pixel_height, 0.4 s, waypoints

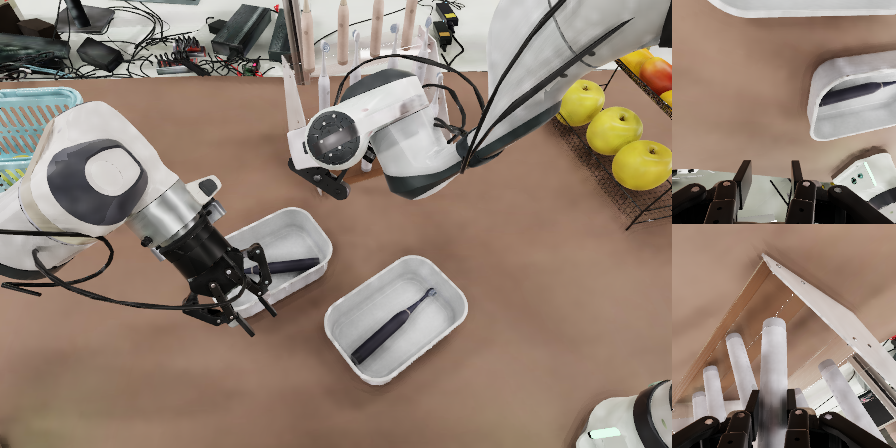R 25 616 673, 8 67 74, -85 -34 41, 24. L -114 591 265, 55 74 -39, 77 -26 58, 39. Camera 769, 0 80 59, 100 0 0

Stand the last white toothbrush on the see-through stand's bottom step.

R341139141505458466476 L258318178500500500501
